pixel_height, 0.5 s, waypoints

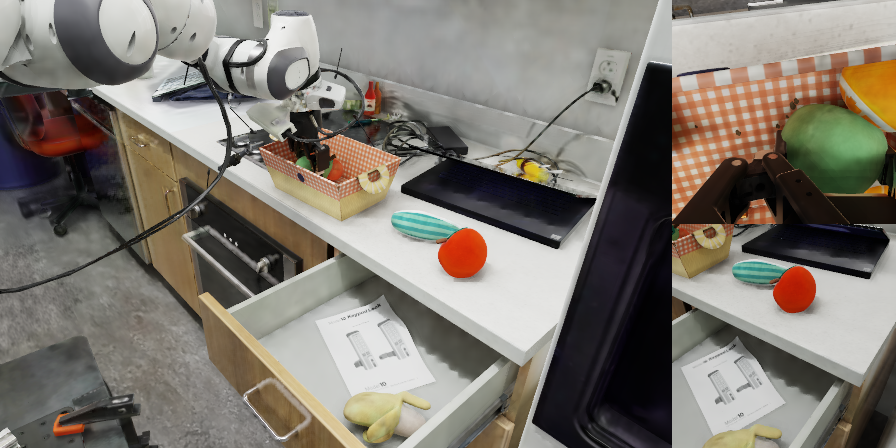R -57 457 992, 7 99 15, -57 -8 82, 59. Camera 695, 0 51 86, 100 0 0

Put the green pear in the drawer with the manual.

R305127355500499500459
